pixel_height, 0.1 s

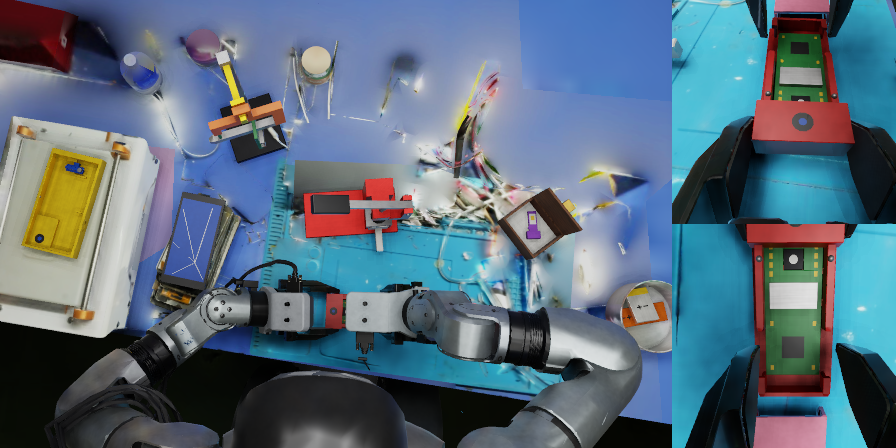R 75 842 -9, -33 95 1, 6 1 100, 41. L -1 861 -8, 90 44 -3, -4 2 -100, 50. Camera 873, 1 99 14, 100 -1 0

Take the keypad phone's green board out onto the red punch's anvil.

R384312027499500500499 L332311012500500500485
